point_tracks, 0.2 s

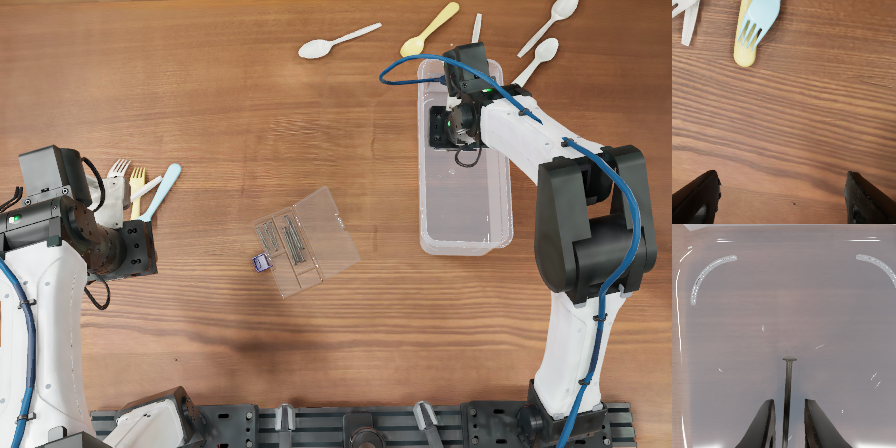R 196 -153 974, 0 -3 100, 100 2 0, 14. L -283 47 779, -2 15 99, 98 -17 5, 60. Camera 901, -1 -30 -95
0: (467.6, 124.5, 0.854)
1: (441.1, 134.2, 0.974)
2: (461.0, 134.5, 0.974)
10: (93.5, 248.8, 0.660)
11: (157.8, 253.4, 0.781)
12: (99.2, 263.3, 0.777)

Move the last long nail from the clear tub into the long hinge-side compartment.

0: (467.8, 124.8, 0.853)
1: (446.3, 135.1, 0.973)
2: (458.1, 135.4, 0.973)
10: (93.5, 248.8, 0.660)
11: (158.0, 253.4, 0.780)
12: (99.0, 263.4, 0.777)
